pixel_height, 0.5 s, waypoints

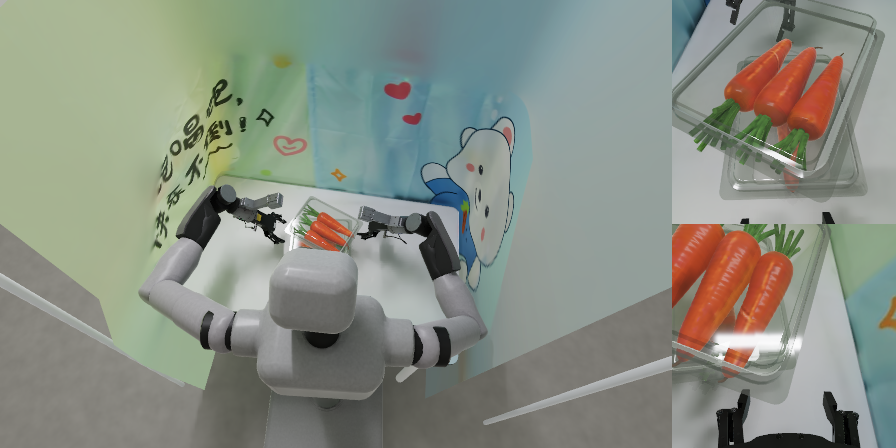R 111 1222 677, -60 69 39, 25 -30 92, 70. L -179 1235 654, 63 78 -2, -4 1 -100, 70. Camera 1319, 1 87 48, 100 -1 0

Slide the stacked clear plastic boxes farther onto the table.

R359231047500500500500 L286238032499501500500
